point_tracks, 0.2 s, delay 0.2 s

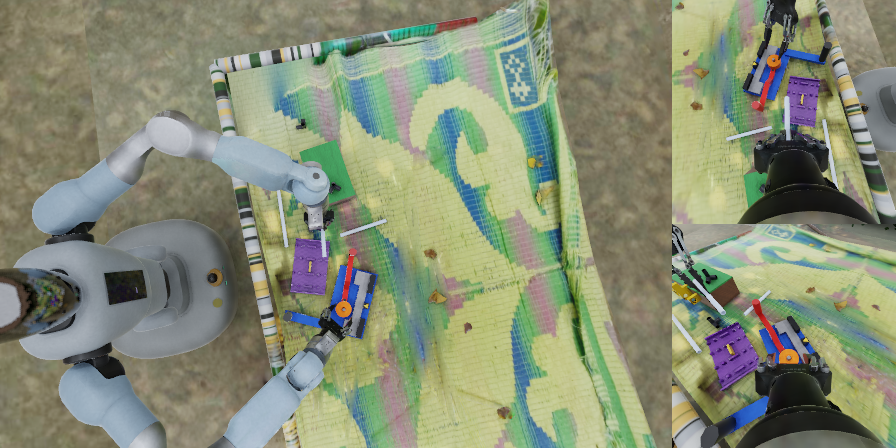R 24 288 1327, 36 -35 86, 76 65 -5, 65. L -44 18 1303, 7 40 92, -100 7 4, 10. Camera 1429, 0 -9 -100
0: (329.8, 332.3, 1.224)
1: (333.5, 302.6, 1.329)
2: (353.0, 319.7, 1.325)
10: (318.4, 214.2, 1.193)
11: (317.8, 230.0, 1.304)
12: (327.0, 229.3, 1.302)

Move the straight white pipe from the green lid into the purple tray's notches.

0: (329.8, 332.3, 1.223)
1: (333.4, 302.5, 1.329)
2: (353.2, 319.7, 1.325)
10: (301.2, 242.2, 1.238)
11: (300.8, 255.8, 1.347)
12: (306.8, 256.1, 1.347)
